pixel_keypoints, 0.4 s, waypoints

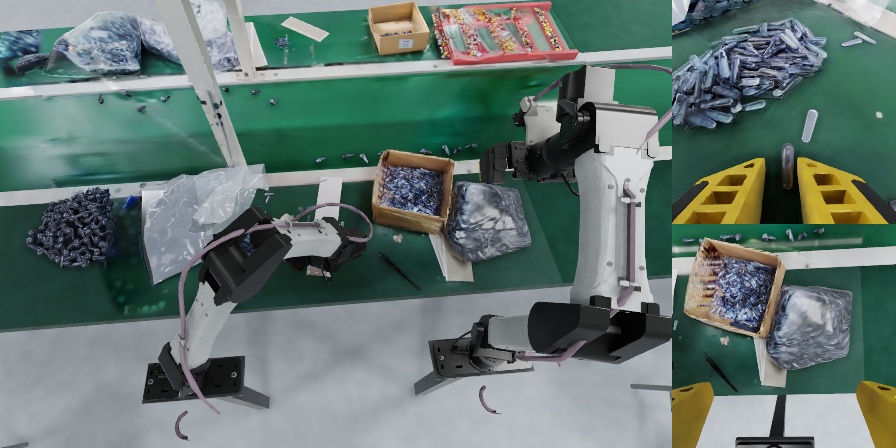R 332 -98 688, -3 6 100, 100 -4 3, 94. L -127 54 957, -65 -14 74, 59 -71 39, 20. Camera 871, -3 -49 -87

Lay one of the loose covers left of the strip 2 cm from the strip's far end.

R718397500648423500709419500 L479543508457517506445538504
